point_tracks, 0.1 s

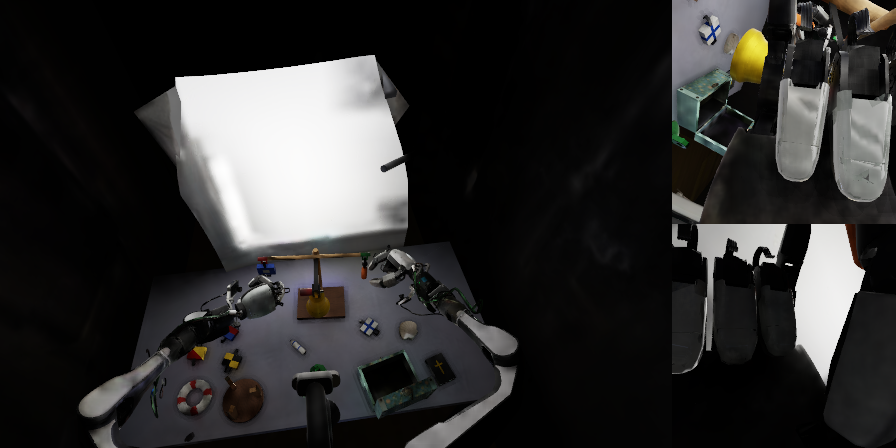R 121 166 1168, -100 7 5, 2 74 -67, 37, tips 43 98 67, 46 36 74, 27 72 3, 40 72 -13, 54 69 -27. L -225 203 1115, 8 3 100, 92 -39 -6, 78, tips 28 -114 70, 23 -11 74, 28 -67 7, 43 -64 -4, 59 -60 -15. Camera 1175, -3 -65 -76
0: (409.6, 272.3, 1.163)
1: (372.0, 267.4, 1.188)
2: (373.6, 282.0, 1.149)
3: (0.043, 0.098, 0.067)
4: (0.046, 0.036, 0.074)
5: (0.027, 0.072, 0.003)
6: (0.040, 0.072, -0.013)
7: (0.054, 0.069, -0.027)
10: (252.0, 295.1, 0.995)
11: (278.3, 282.8, 1.112)
12: (250.0, 294.6, 1.118)
13: (0.028, -0.114, 0.070)
14: (0.023, -0.011, 0.074)
15: (0.028, -0.067, 0.007)
16: (0.043, -0.064, -0.004)
17: (0.059, -0.060, -0.015)

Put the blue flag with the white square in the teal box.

0: (409.5, 272.4, 1.163)
1: (371.9, 266.7, 1.190)
2: (373.6, 282.9, 1.147)
3: (0.043, 0.098, 0.066)
4: (0.046, 0.036, 0.073)
10: (253.5, 294.9, 0.985)
11: (278.3, 279.8, 1.102)
12: (249.5, 288.0, 1.108)
13: (0.028, -0.115, 0.070)
14: (0.022, -0.011, 0.074)
